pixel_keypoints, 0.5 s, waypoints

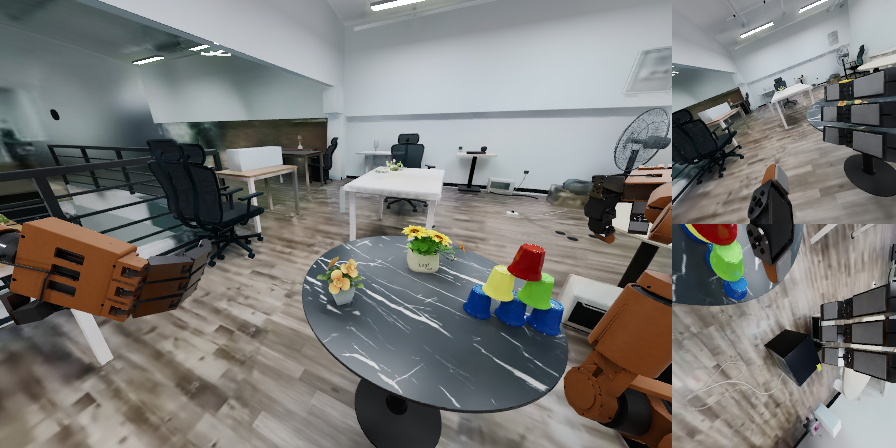R 655 25 518, 0 93 38, -97 -9 24, 74, tips -132 -45 138, -176 -128 131, -154 -158 128, -129 -184 115. L -400 95 493, -26 -18 95, 90 -39 18, 87, tips -133 50 136, -179 148 125, -153 175 125, -127 201 113. Base. Camera 515, -1 -92 -38

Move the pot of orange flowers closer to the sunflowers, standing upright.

R814438499812520501763513498t500499499i501501500m501501500r501501500 L280604500340551499292580502t500500500i499500500m500500500r501499500 B525502494
